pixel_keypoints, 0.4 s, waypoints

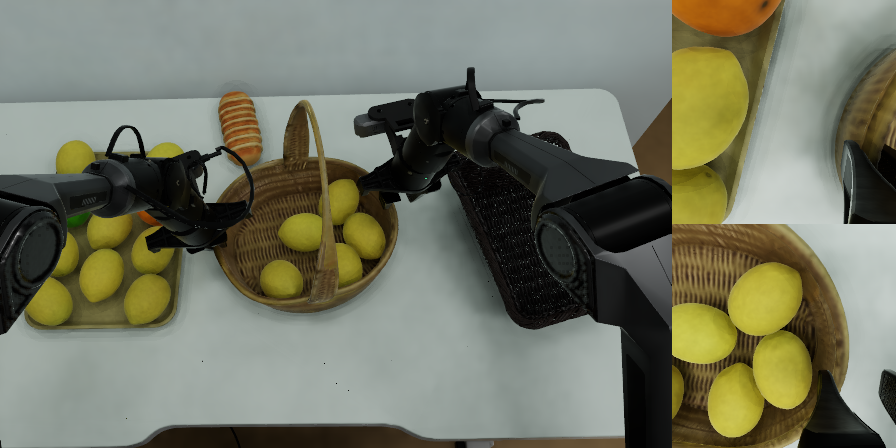R 89 -41 868, -14 39 91, 93 -25 25, 34. L -175 23 871, 14 29 95, 94 -35 -3, 7. Camera 849, 2 -47 -88

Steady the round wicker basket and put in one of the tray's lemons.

R574415547540479542569465541 L348487501386521501372529500
